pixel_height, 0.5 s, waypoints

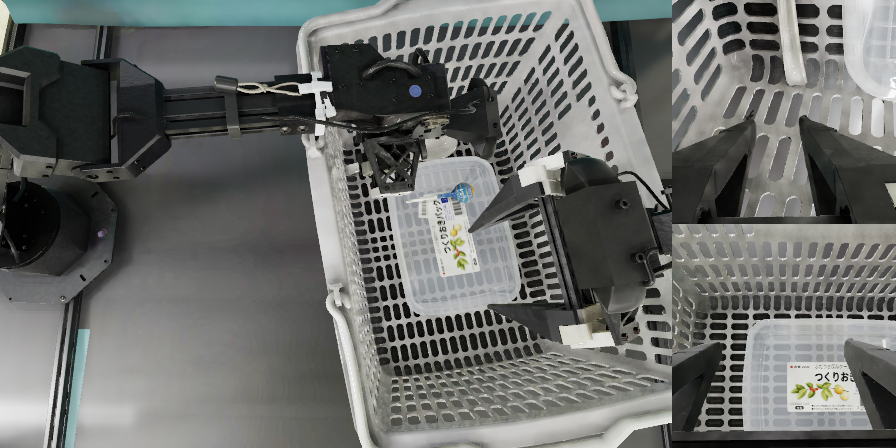R 131 424 62, -68 73 -7, -17 -6 98, 66. L 17 585 248, -25 96 16, 11 19 -98, 24. Camera 684, -4 97 24, 100 4 0

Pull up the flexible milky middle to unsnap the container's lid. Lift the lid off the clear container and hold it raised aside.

R484276229514504462500 L379130186497501481499
